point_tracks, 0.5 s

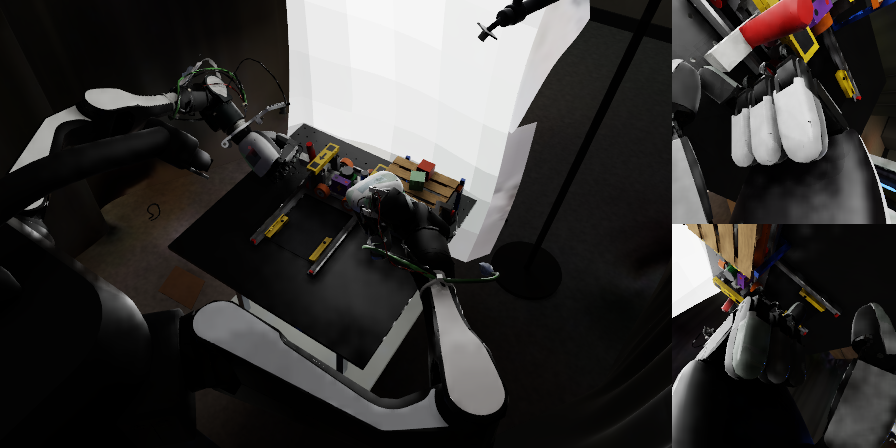R 70 28 976, -33 67 66, 27 74 -62, 51, tips 35 109 72, 37 33 78, 23 74 6, 39 72 -7, 54 70 -19. L -100 -170 1254, 33 15 93, 40 87 -28, 0, tips 36 -86 70, 35 -60 71, 19 -74 13, 34 -73 -1, 49 -73 -14. Camera 899, 0 -64 -77
0: (400.1, 193.2, 0.896)
1: (367.8, 224.9, 0.998)
2: (380.0, 253.9, 0.954)
3: (0.035, 0.109, 0.072)
4: (0.037, 0.033, 0.078)
5: (0.023, 0.074, 0.006)
6: (0.039, 0.072, -0.007)
7: (0.054, 0.070, -0.019)
10: (271.8, 138.0, 1.142)
11: (295.7, 156.6, 1.251)
12: (292.5, 149.6, 1.257)
13: (0.036, -0.086, 0.070)
14: (0.035, -0.060, 0.071)
15: (0.019, -0.074, 0.013)
16: (0.034, -0.073, -0.001)
17: (0.049, -0.073, -0.014)

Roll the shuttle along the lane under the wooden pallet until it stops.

0: (400.0, 193.1, 0.896)
1: (367.5, 223.8, 1.000)
2: (380.4, 254.8, 0.953)
3: (0.035, 0.108, 0.072)
4: (0.037, 0.034, 0.078)
10: (277.0, 141.3, 1.139)
11: (300.6, 159.8, 1.248)
12: (297.4, 152.8, 1.254)
13: (0.036, -0.087, 0.070)
14: (0.035, -0.059, 0.072)
17: (0.048, -0.073, -0.014)
